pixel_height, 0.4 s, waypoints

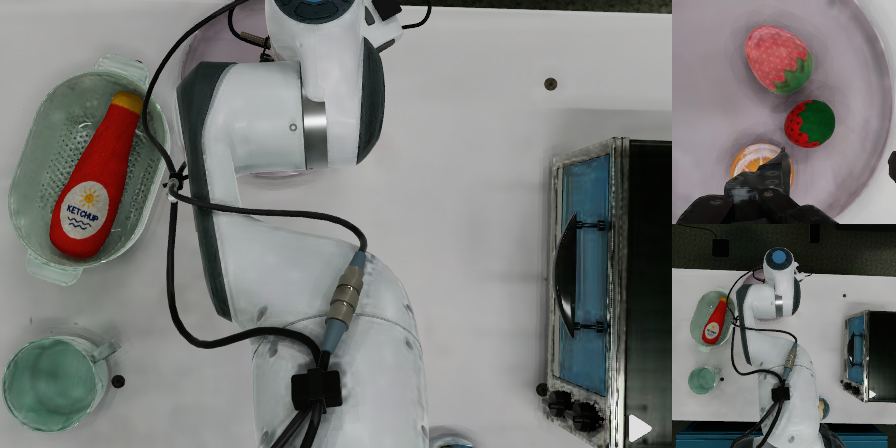R -7 968 202, 2 100 -2, 97 -3 -26, 62. Camera 1061, 2 100 4, 100 -2 0

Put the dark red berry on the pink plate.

R314097083502512503501
